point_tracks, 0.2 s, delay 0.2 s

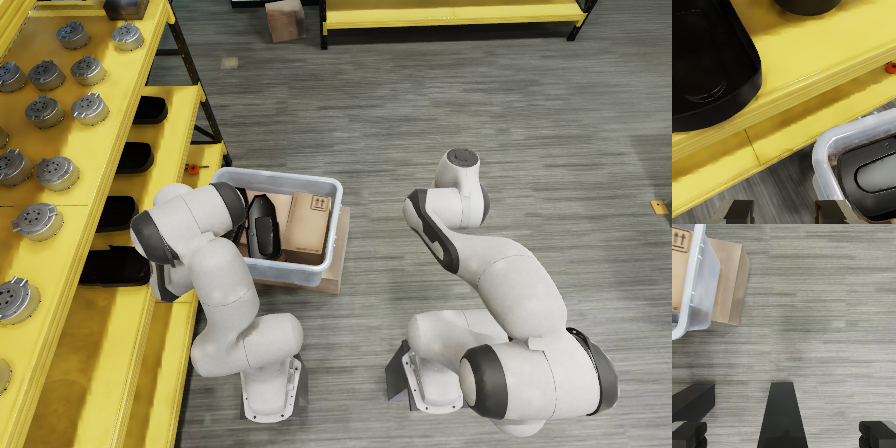R 284 -8 1085, 2 49 87, 100 -4 0, 78. L -531 101 1293, -38 23 89, 46 -79 40, 31. Camera 1261, -1 -49 -87
0: (445.7, 197.7, 0.980)
1: (418.9, 221.8, 1.085)
2: (453.2, 220.4, 1.085)
10: (180.0, 247.5, 1.186)
11: (184.0, 247.7, 1.303)
12: (174.6, 259.9, 1.283)

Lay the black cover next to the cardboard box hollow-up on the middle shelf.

10: (192.2, 240.0, 1.226)
11: (199.5, 240.7, 1.347)
12: (188.0, 250.4, 1.329)
